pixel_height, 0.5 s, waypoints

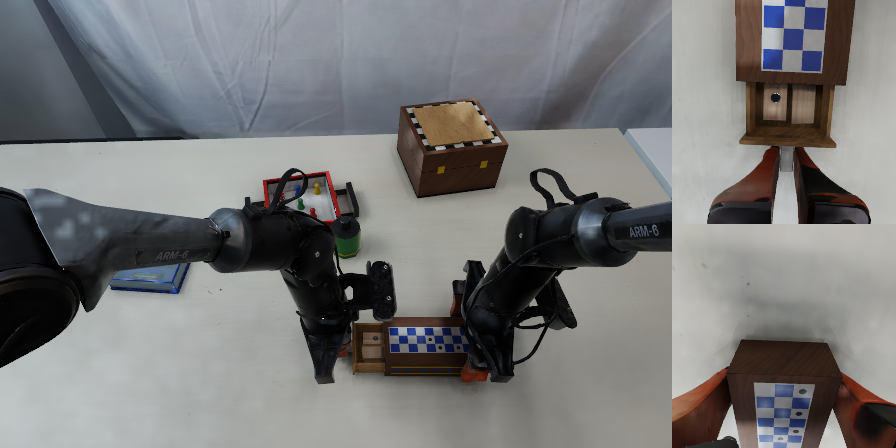R 165 564 293, -17 98 -1, 1 -1 -100, 70. L -11 566 297, 17 98 0, -1 0 -100, 10. Camera 592, -2 73 68, 100 3 0

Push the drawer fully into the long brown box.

R467344028500500500459 L361343026499499499490
